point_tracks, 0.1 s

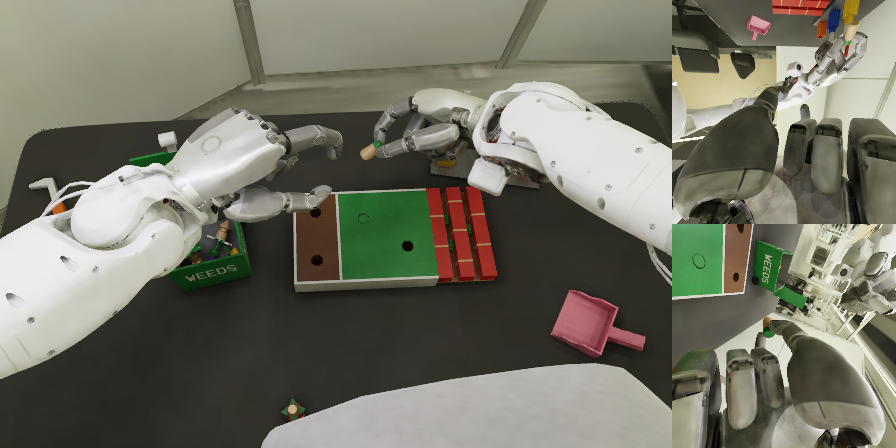R 62 -110 722, -81 44 38, -4 60 -80, 13, tips -46 -80 194, -43 -99 194, -28 -73 100, -8 -77 94, 10 -85 84. L -11 -60 576, 79 5 62, 23 -95 -22, 30, tips -50 73 195, -48 111 193, -28 77 99, -7 79 94, 11 86 83. Camera 766, 0 -45 -89
0: (455.1, 101.6, 0.676)
1: (379.0, 141.3, 0.735)
2: (379.6, 152.6, 0.708)
3: (-0.046, -0.080, 0.194)
4: (-0.043, -0.099, 0.194)
5: (-0.028, -0.073, 0.100)
6: (-0.008, -0.077, 0.094)
7: (0.010, -0.085, 0.084)
10: (229.6, 157.7, 0.502)
11: (331.4, 150.0, 0.570)
12: (321.3, 192.7, 0.581)
13: (-0.050, 0.073, 0.195)
14: (-0.048, 0.111, 0.193)
15: (-0.028, 0.077, 0.099)
16: (-0.007, 0.079, 0.094)
17: (0.011, 0.086, 0.083)

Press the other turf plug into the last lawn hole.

0: (441.5, 110.6, 0.674)
1: (372.2, 157.4, 0.736)
2: (372.3, 164.8, 0.721)
10: (229.7, 157.4, 0.502)
11: (331.8, 148.5, 0.570)
12: (321.1, 193.9, 0.581)
